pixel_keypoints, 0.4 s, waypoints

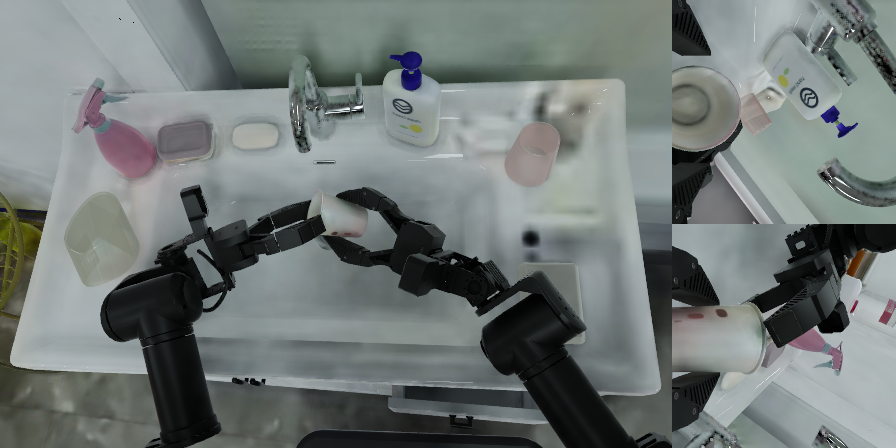R 2 -12 898, -82 -34 46, 28 -94 -20, 64. L -21 -18 881, 93 -36 7, 17 26 -95, 96. Camera 866, -14 -35 -93

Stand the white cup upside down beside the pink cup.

R566528500494523499509455501 L387540497462515494454486500
